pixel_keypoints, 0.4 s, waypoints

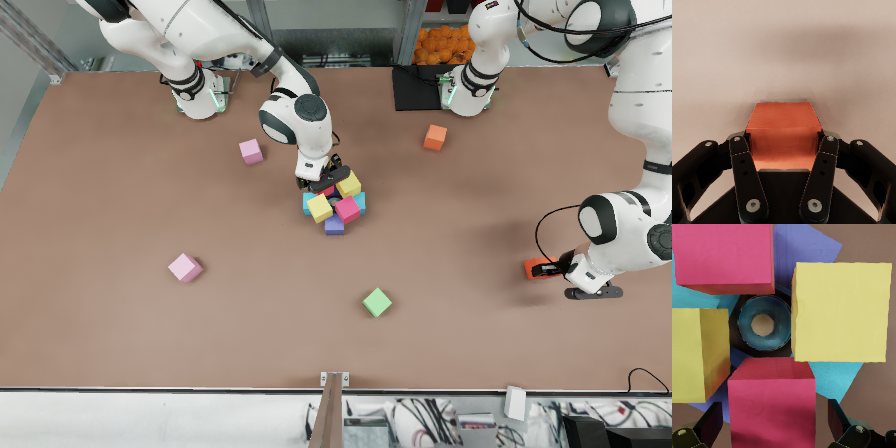R -51 -136 942, 1 33 94, -87 47 -15, 88. L 645 150 885, 2 33 94, -100 5 0, 57. Camera 935, -2 -33 -94

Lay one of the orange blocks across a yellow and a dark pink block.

R470398423489418434458442432 L727544438691559446704557446
